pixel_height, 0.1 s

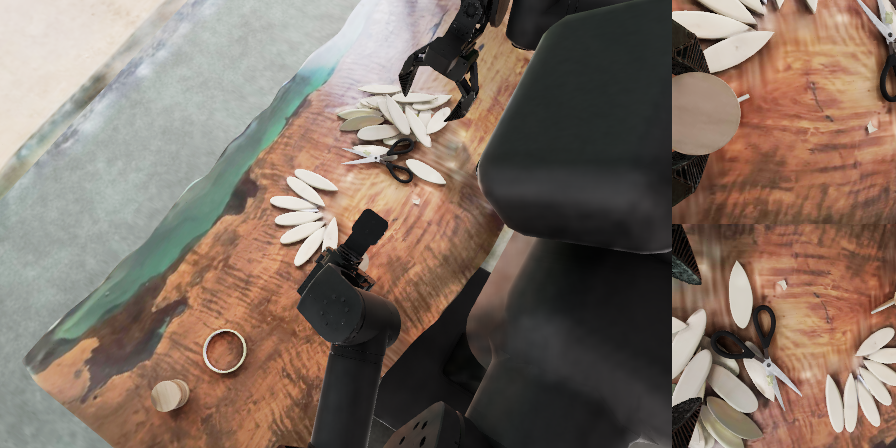R 181 859 481, -25 91 -34, -80 0 60, 95. L 32 925 167, 18 95 26, 79 1 -61, 56. Camera 985, 0 96 27, 100 0 0

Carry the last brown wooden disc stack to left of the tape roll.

R422115125 L336288058500471499459
